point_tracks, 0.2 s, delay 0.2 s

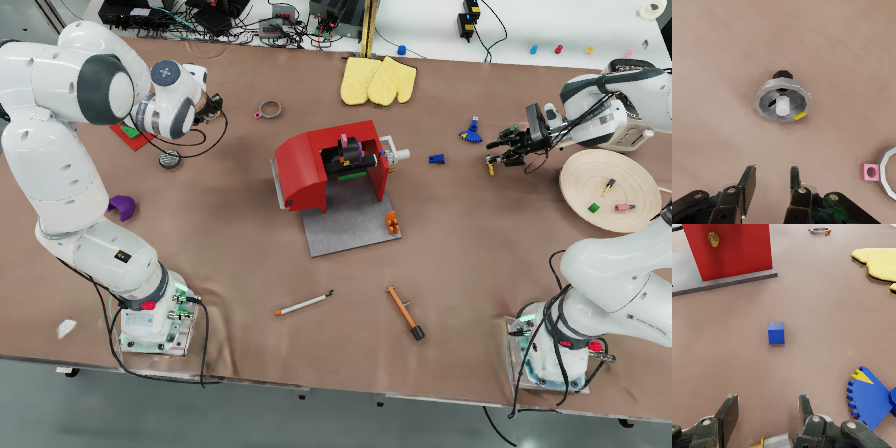R 488 -223 1287, -80 22 56, 6 -89 45, 50. L -401 -341 1303, -1 5 100, 82 -58 3, 29. Camera 1110, 1 -44 -90
0: (530.9, 140.7, 1.220)
1: (491.6, 162.5, 1.272)
2: (489.2, 144.5, 1.303)
10: (198.2, 104.7, 1.183)
11: (217.0, 113.1, 1.303)
12: (204.4, 121.8, 1.302)

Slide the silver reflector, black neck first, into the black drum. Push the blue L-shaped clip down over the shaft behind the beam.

0: (507.0, 142.3, 1.232)
1: (468.9, 163.8, 1.285)
2: (467.6, 145.8, 1.317)
10: (195.8, 95.7, 1.223)
11: (214.2, 104.9, 1.344)
12: (201.9, 113.4, 1.342)
